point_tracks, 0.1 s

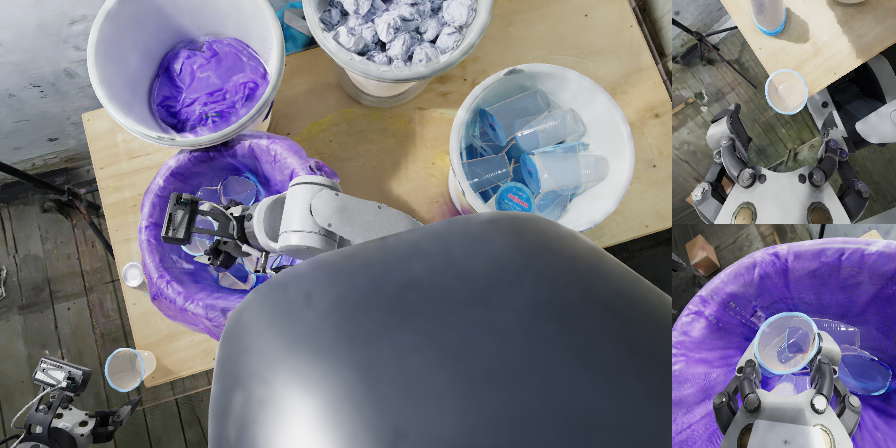R -217 23 791, -76 12 64, 11 -94 31, 69. L -379 275 793, 14 -34 93, 96 26 -5, 100. Camera 957, 0 -15 -99
0: (251.7, 229.5, 0.715)
1: (199.0, 264.1, 0.777)
2: (209.5, 212.7, 0.805)
10: (57.0, 446.2, 0.681)
11: (140.8, 400.8, 0.790)
12: (72.3, 380.3, 0.796)

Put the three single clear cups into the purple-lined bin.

0: (251.8, 230.3, 0.720)
1: (198.7, 270.6, 0.780)
2: (210.8, 209.4, 0.814)
10: (56.8, 446.3, 0.681)
11: (141.1, 401.0, 0.790)
12: (71.7, 380.3, 0.796)
